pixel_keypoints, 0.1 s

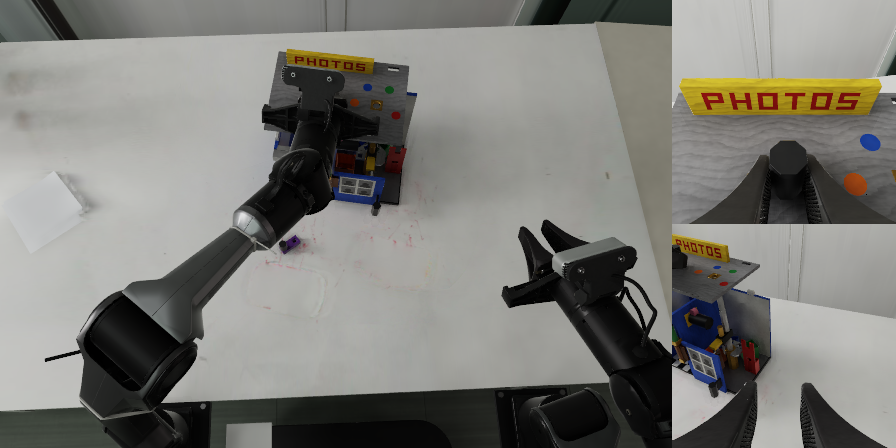R 258 14 693, -28 -70 66, 95 -28 12, 25. L -14 -191 814, 10 -64 76, 99 12 -3, 18. Camera 957, 1 -35 -94

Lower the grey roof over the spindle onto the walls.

R757629500683525500719508500 L482378517498318516485316515
